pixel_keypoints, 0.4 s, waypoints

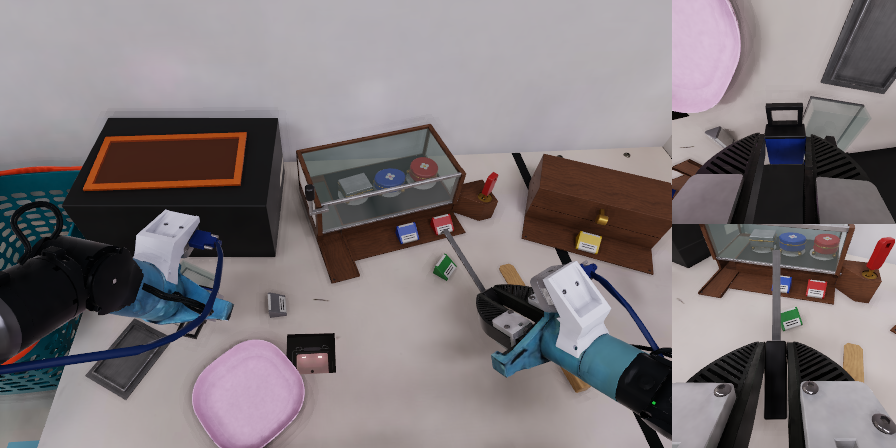R 216 105 602, -45 -26 86, 86 -40 32, 18. L -194 114 605, 10 29 95, -97 -20 17, 33. Camera 752, 0 -63 -77

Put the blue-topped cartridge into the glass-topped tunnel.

R734677500650617505661608495 L461511580459542560471540577
